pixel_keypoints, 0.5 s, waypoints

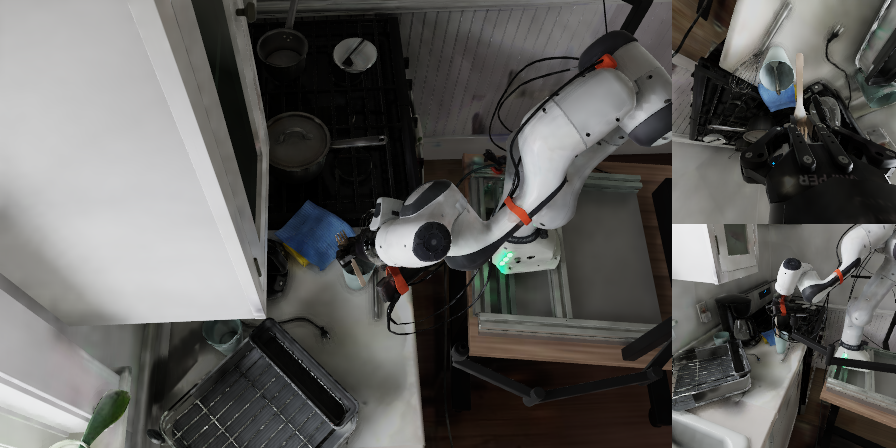R 26 47 1286, -40 5 92, -75 56 -35, 24. Camera 1418, 0 -47 -88

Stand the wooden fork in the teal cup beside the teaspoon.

R542503514515489505509497512
